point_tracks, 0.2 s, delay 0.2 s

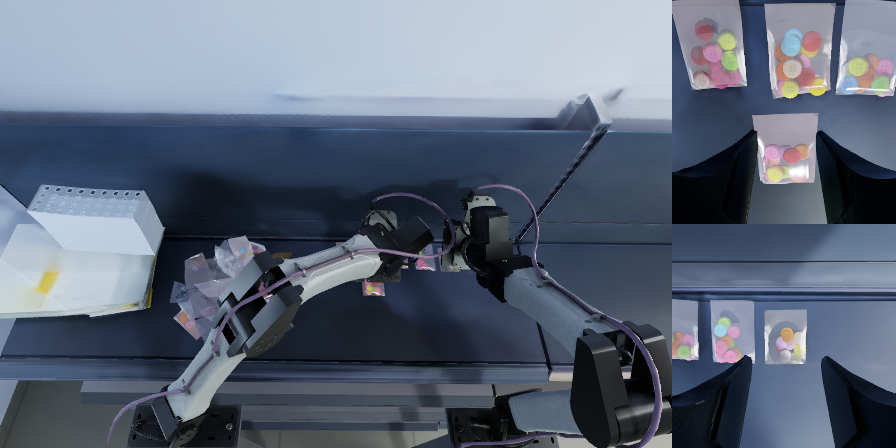R 280 60 929, 0 -25 97, 100 1 1, 57. L 87 113 948, -3 5 100, 100 2 3, 48. Camera 898, 2 -53 -85
0: (476.4, 269.0, 0.813)
1: (441.8, 250.0, 0.929)
2: (475.4, 250.3, 0.929)
10: (380.6, 277.0, 0.828)
11: (387.7, 272.9, 0.949)
12: (358.8, 272.4, 0.947)

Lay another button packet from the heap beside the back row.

0: (476.4, 269.0, 0.813)
1: (442.0, 250.0, 0.929)
2: (475.3, 250.3, 0.929)
10: (381.4, 281.3, 0.838)
11: (391.3, 278.6, 0.959)
12: (356.8, 278.0, 0.956)
